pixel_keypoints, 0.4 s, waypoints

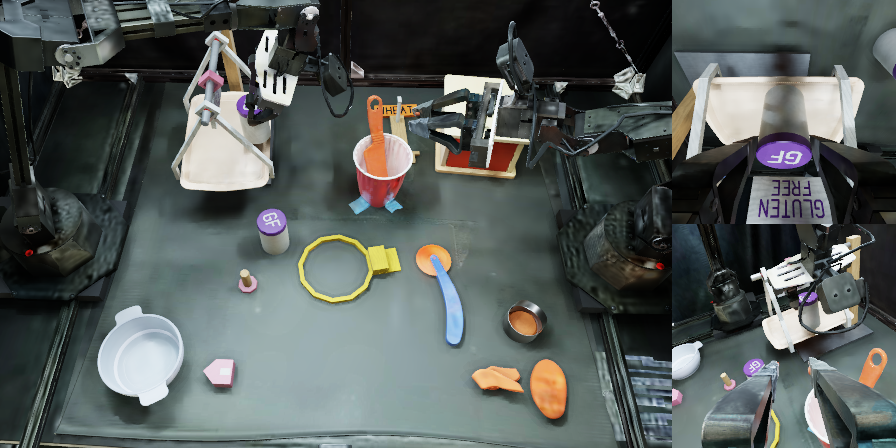R 115 -148 740, -95 -16 27, 30 -69 66, 22. L -136 -191 876, -40 49 78, 3 86 -52, 48. Camera 812, 0 -52 -85

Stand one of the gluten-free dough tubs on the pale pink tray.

R671357500579356498585329502 L430260519407345529408330502
